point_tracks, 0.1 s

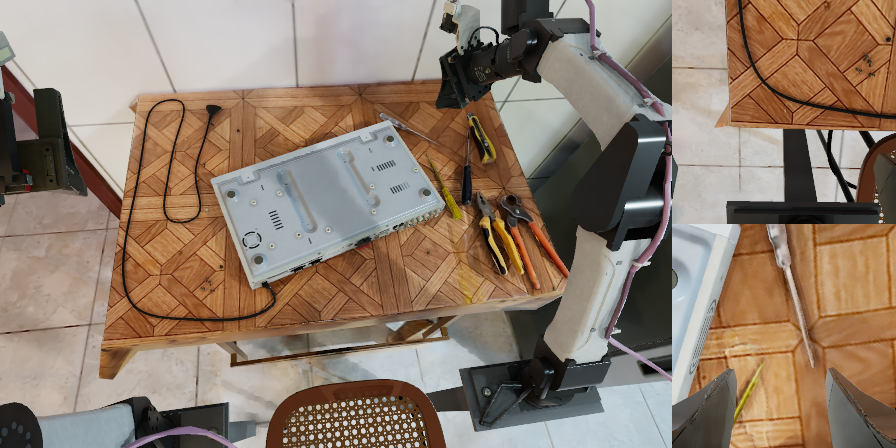R 222 -257 755, -52 -10 85, 71 -60 36, 39. L -341 -41 427, -10 -1 99, 99 -12 10, 87. Camera 694, 5 -46 -89
0: (498.9, 84.0, 0.653)
1: (436.9, 103.8, 0.744)
2: (454.8, 89.7, 0.766)
10: (-64.1, 175.1, 0.307)
11: (86.4, 183.0, 0.432)
12: (-14.2, 193.0, 0.421)

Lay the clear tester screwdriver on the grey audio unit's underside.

0: (474.2, 81.0, 0.706)
1: (415.2, 99.8, 0.785)
2: (428.4, 84.3, 0.808)
